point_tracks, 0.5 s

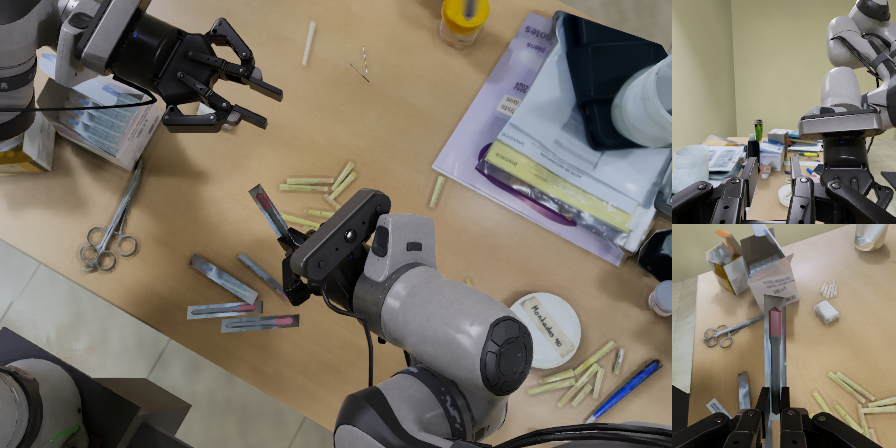R -53 22 941, -59 -28 76, 70 -65 30, 12. L -78 -127 817, 90 43 -8, -43 88 -18, 31. Camera 1095, 0 -20 -98
0: (351.5, 273.9, 0.851)
1: (283.4, 250.2, 0.936)
2: (302.1, 233.0, 0.946)
10: (164.8, 59.9, 0.827)
11: (252.6, 126.0, 0.812)
12: (274.1, 85.3, 0.822)

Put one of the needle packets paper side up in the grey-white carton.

0: (409.5, 227.3, 0.831)
1: (314.6, 188.7, 0.871)
2: (324.0, 174.9, 0.876)
10: (164.9, 60.1, 0.827)
11: (252.6, 126.5, 0.812)
12: (274.4, 85.2, 0.822)
